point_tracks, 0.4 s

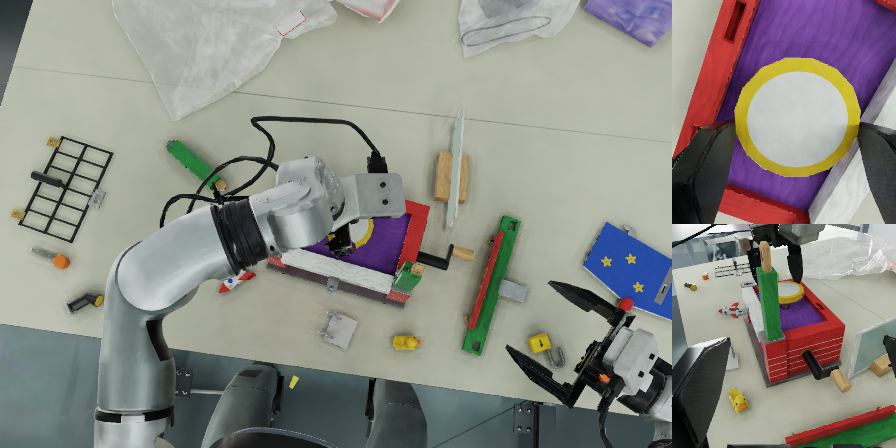R 219 104 639, -79 -54 28, 60 -78 20, 82. L 10 0 746, 24 22 95, 12 96 -25, 62. Camera 837, 0 -24 -97
0: (640.8, 388.0, 0.605)
1: (511.8, 358.4, 0.629)
2: (561.5, 282.5, 0.649)
10: (318.7, 199.3, 0.633)
11: (347.9, 255.2, 0.736)
12: (340.3, 193.5, 0.757)

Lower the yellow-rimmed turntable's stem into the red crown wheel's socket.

0: (640.8, 388.1, 0.605)
1: (511.7, 358.6, 0.629)
2: (561.7, 282.3, 0.649)
10: (319.9, 203.1, 0.647)
11: (346.3, 242.3, 0.755)
12: (342.8, 211.9, 0.765)
